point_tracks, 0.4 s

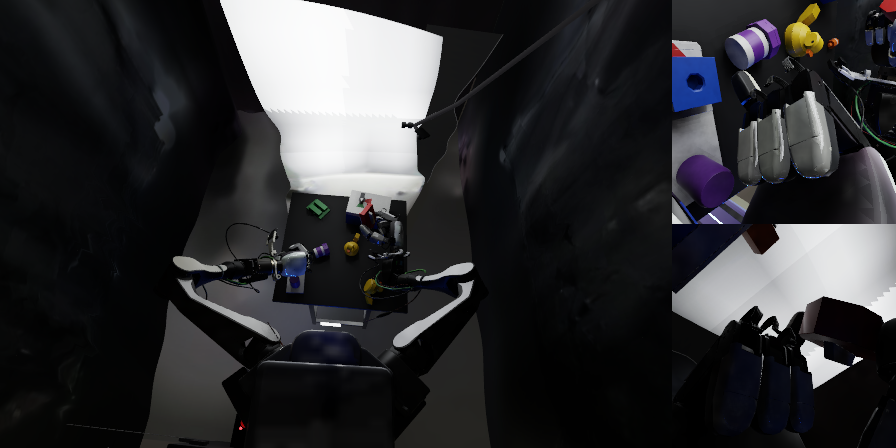R 119 -13 1289, -71 -68 -18, -57 71 -42, 55, tips 39 112 69, 42 31 76, 23 74 5, 38 72 -10, 49 71 -26. L -151 114 1330, 1 17 99, 100 2 -1, 60, tips 32 -114 76, 33 -29 80, 17 -76 7, 31 -76 -4, 42 -80 -24. Camera 1272, 0 -51 -86
0: (391.8, 242.7, 1.310)
1: (374.4, 213.2, 1.305)
2: (363.4, 227.8, 1.273)
3: (0.039, 0.112, 0.069)
4: (0.042, 0.031, 0.076)
5: (0.023, 0.074, 0.005)
6: (0.038, 0.072, -0.010)
7: (0.049, 0.071, -0.026)
10: (291.2, 251.7, 1.212)
11: (306.3, 254.9, 1.330)
12: (284.8, 254.5, 1.331)
13: (0.032, -0.114, 0.076)
14: (0.033, -0.029, 0.080)
15: (0.017, -0.076, 0.007)
16: (0.031, -0.076, -0.004)
17: (0.042, -0.080, -0.024)

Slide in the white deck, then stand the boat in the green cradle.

0: (391.7, 242.7, 1.310)
1: (371.2, 217.5, 1.295)
2: (366.7, 223.4, 1.282)
10: (292.1, 252.2, 1.229)
11: (301.0, 255.4, 1.346)
12: (291.4, 255.3, 1.347)
13: (0.033, -0.102, 0.075)
14: (0.034, -0.040, 0.077)
